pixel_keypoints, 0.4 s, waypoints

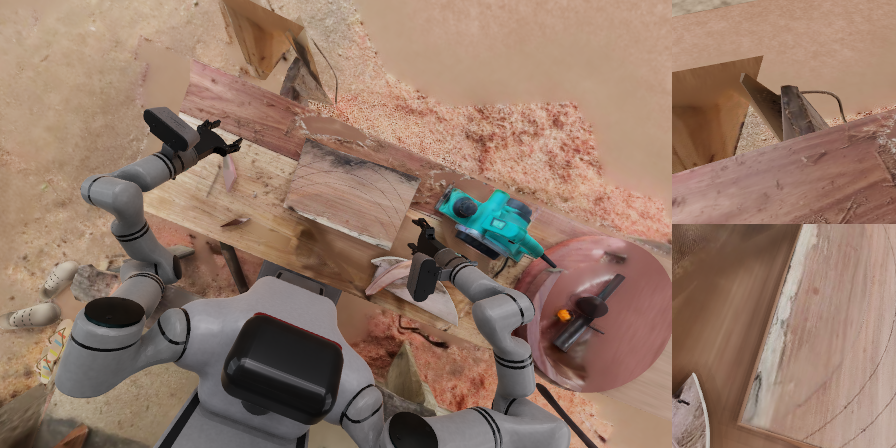R 210 29 796, -24 -37 90, 9 -93 -36, 64. L -278 -229 762, 36 -55 76, 77 63 10, 64. Camera 908, 0 10 -99

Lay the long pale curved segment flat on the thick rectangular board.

R617592558594594549594551576
